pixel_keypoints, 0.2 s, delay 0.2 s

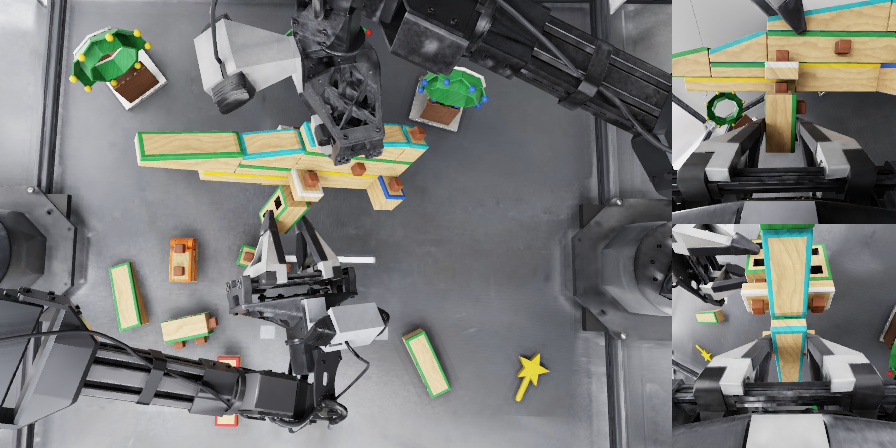R -8 -94 518, -7 43 90, -30 -87 40, 31. L -61 -5 564, -16 -96 21, 81 -1 58, 32. Camera 712, 1 -9 -100

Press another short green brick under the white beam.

R498253502495387513489366489 L468641494459491480445492513
